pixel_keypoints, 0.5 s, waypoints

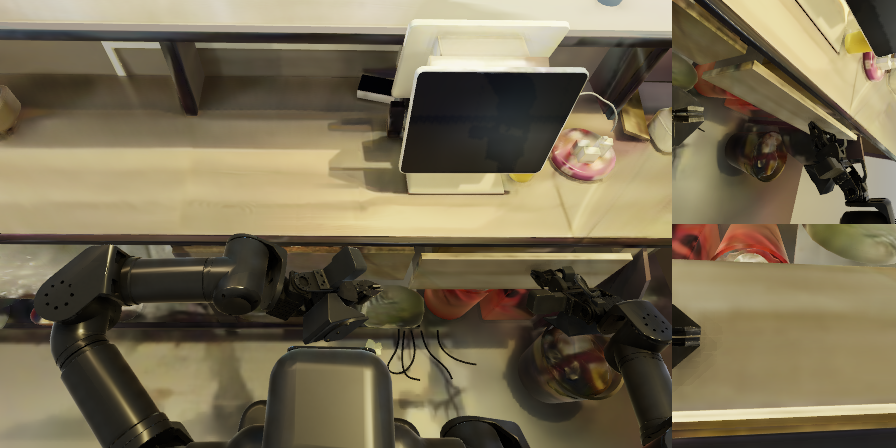R 525 130 1135, -22 -29 93, 2 -96 -29, 0. L 78 139 902, 75 5 66, 36 81 -47, 0. Camera 958, 2 -51 -86

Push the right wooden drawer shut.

R729584515696562514696552514 L493605500539607500535594500
